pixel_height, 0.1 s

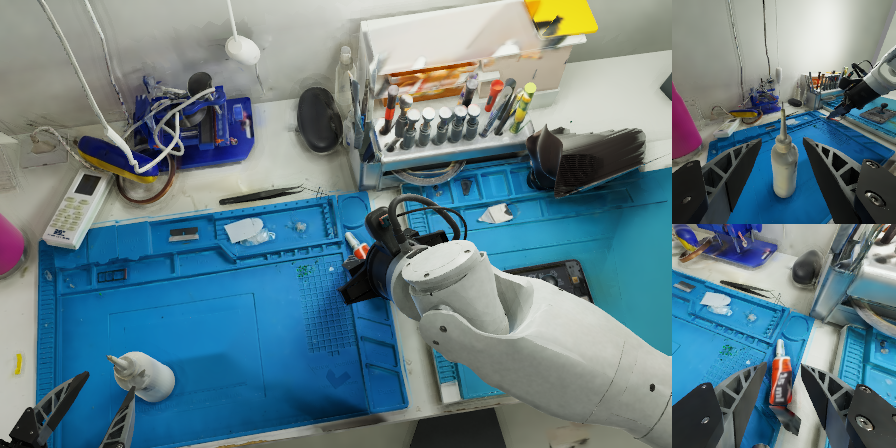R 46 822 308, -30 81 50, 86 0 52, 41. L -242 709 113, 33 27 90, 94 0 -34, 50. Camera 851, 0 92 40, 100 0 0

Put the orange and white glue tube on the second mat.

R369260019499500500501 L105393142500500500499
